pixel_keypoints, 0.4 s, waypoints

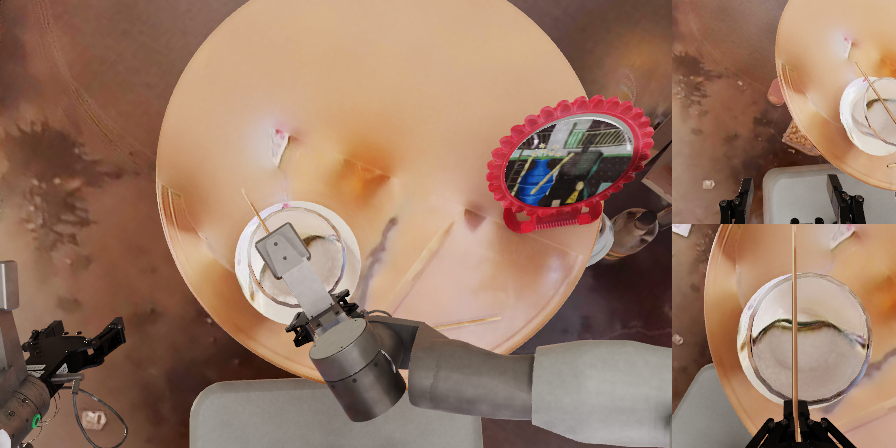R -29 105 1107, -21 -14 97, 85 -51 11, 4. L -285 120 996, 18 -35 92, 97 -7 -22, 69. Camera 1199, 0 -22 -98

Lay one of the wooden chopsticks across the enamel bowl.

R497661501464636500490613501 L200738500290654499215659501
